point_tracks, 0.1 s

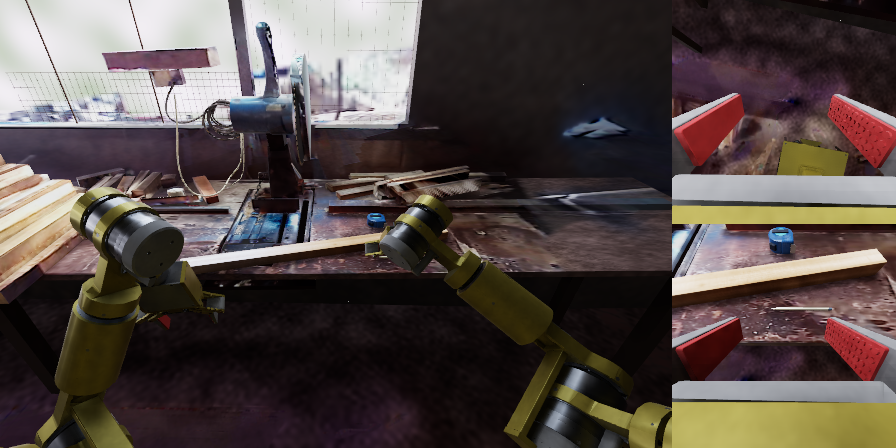R 146 77 830, -1 27 96, 100 -1 1, 83. L -291 197 647, -7 60 80, 98 -9 15, 83. Base. Camera 568, 0 -85 -52
0: (401.8, 243.7, 0.715)
1: (372.3, 253.7, 0.829)
2: (411.9, 253.2, 0.831)
10: (171.9, 296.5, 0.551)
11: (218.7, 318.0, 0.655)
12: (165.1, 325.1, 0.639)
base: (0.000, 0.000, 0.000)

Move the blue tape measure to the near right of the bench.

0: (401.8, 243.7, 0.715)
1: (372.3, 253.8, 0.829)
2: (411.9, 253.2, 0.831)
10: (171.8, 296.5, 0.551)
11: (218.7, 318.0, 0.655)
12: (165.1, 325.2, 0.639)
base: (0.010, 0.000, 0.000)
